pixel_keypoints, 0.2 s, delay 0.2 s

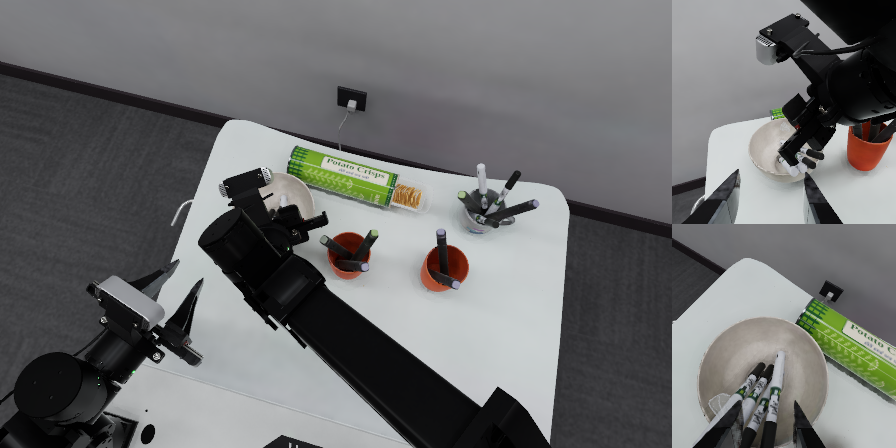R -100 -15 668, -10 -47 88, 95 -30 -5, 30. L -202 71 576, 51 -73 45, 84 53 -9, 39. Camera 780, 0 -33 -94

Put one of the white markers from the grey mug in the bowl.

R512558419487503436517491438 L285696500369598500332561500
